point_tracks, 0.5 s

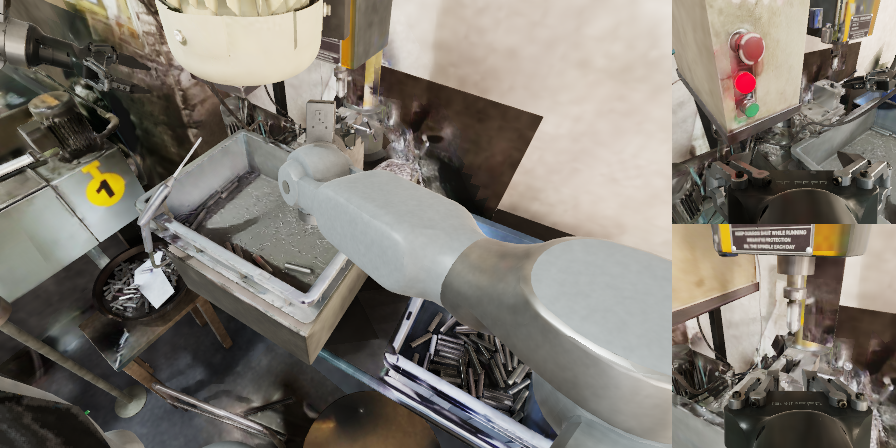R 1 -212 714, 11 -52 85, 99 8 -8, 27. L -374 -292 691, 83 9 55, 33 71 -62, 101. Camera 774, 0 -66 -75
0: (329.4, 140.4, 0.612)
1: (325.4, 122.1, 0.715)
2: (347.5, 123.4, 0.712)
10: (77.4, 58.7, 0.625)
11: (151.2, 93.9, 0.653)
12: (151.4, 67.0, 0.729)

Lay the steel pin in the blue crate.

0: (327.7, 138.5, 0.616)
1: (324.7, 120.4, 0.720)
2: (347.3, 122.0, 0.716)
10: (77.5, 58.8, 0.626)
11: (151.2, 94.1, 0.654)
12: (151.5, 67.1, 0.729)
